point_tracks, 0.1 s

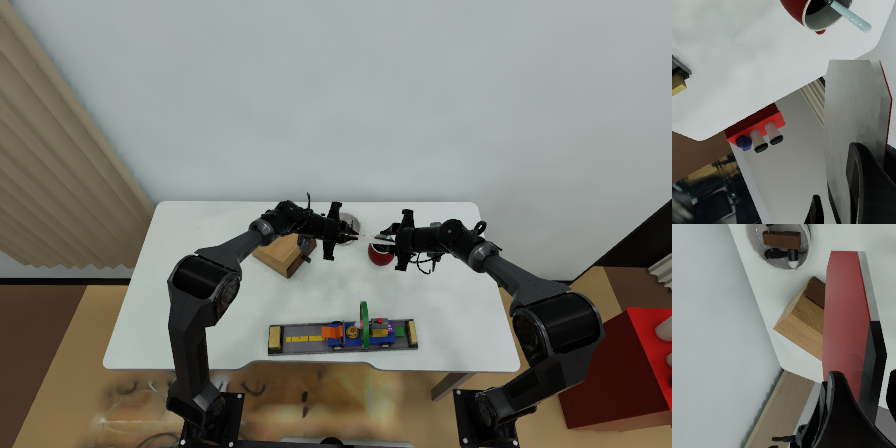R 124 40 909, -53 3 85, -15 98 -13, 26. L 42 31 940, 73 19 66, 15 -98 13, 5. Camera 1065, -1 -57 -82
0: (419.8, 240.3, 0.807)
1: (386.6, 230.9, 0.912)
2: (384.1, 249.1, 0.906)
10: (317.1, 227.2, 0.861)
11: (352.9, 231.2, 0.941)
12: (351.6, 240.6, 0.938)

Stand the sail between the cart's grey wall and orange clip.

0: (422.5, 240.1, 0.804)
1: (389.1, 230.6, 0.909)
2: (386.7, 249.0, 0.904)
10: (316.6, 226.8, 0.859)
11: (352.5, 231.6, 0.939)
12: (351.4, 239.2, 0.936)
